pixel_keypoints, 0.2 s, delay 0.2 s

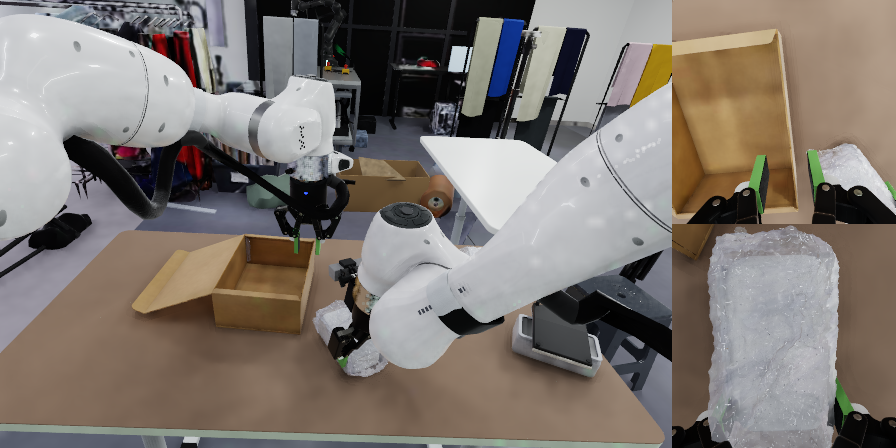R 47 247 717, -14 76 63, 88 -20 44, 80. L -62 50 817, -5 87 48, 100 8 -4, 40. Camera 588, 5 -87 -48

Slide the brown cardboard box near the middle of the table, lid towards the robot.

R540595455513667471540650448 L473460500486536500457533500
